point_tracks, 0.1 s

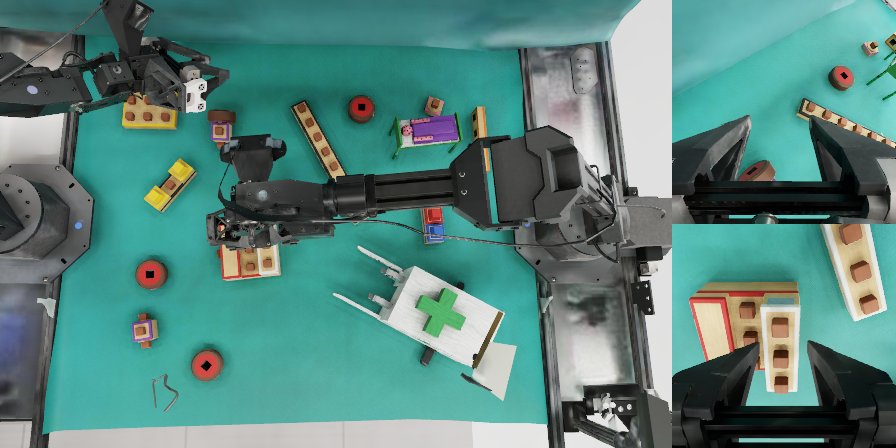R -115 18 748, -6 19 98, 99 -10 8, 39. L -196 -245 713, 68 -36 64, 70 58 -41, 47. Camera 826, 5 -18 -98
0: (257.7, 220.6, 0.630)
1: (247.7, 236.5, 0.745)
2: (284.0, 232.8, 0.750)
10: (137.8, 79.6, 0.636)
11: (223.9, 77.1, 0.699)
12: (198.7, 58.3, 0.727)

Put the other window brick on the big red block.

0: (263.4, 239.3, 0.592)
1: (249.8, 254.1, 0.706)
2: (287.6, 248.1, 0.713)
10: (165.1, 85.6, 0.633)
11: (246.9, 92.9, 0.707)
12: (220.8, 71.5, 0.733)
